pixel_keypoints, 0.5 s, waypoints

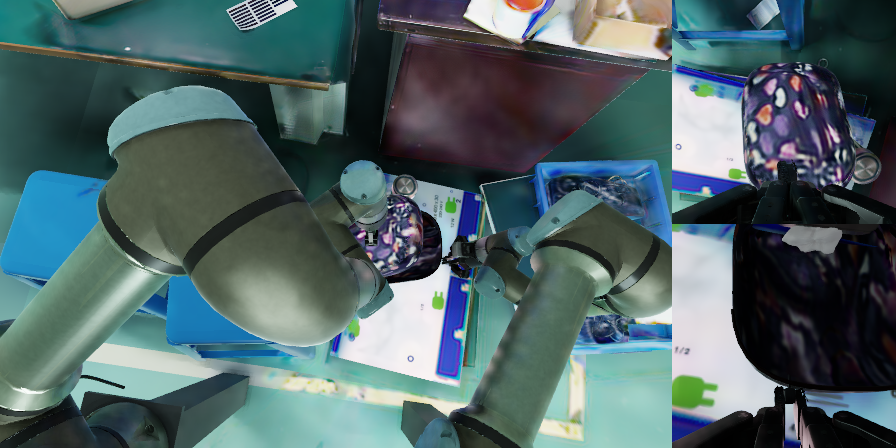R 348 114 1344, -39 23 89, 1 -97 25, 10. L 88 5 1019, 14 24 96, 1 -97 24, 1. Camera 1530, 1 -24 -97

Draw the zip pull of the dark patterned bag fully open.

R644550505618563505617553503 L534483500537499499537507501
